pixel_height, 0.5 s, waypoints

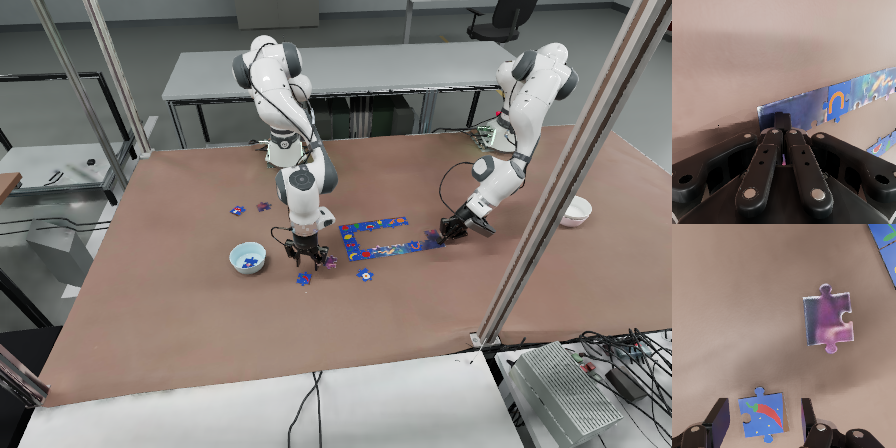R -92 943 813, 0 100 1, 97 0 -25, 58. L 376 971 959, -56 82 -8, -81 -57 -11, 0. Camera 987, 0 68 73, 100 0 0

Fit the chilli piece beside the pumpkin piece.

R306272029499488501499 L440241011500500500499
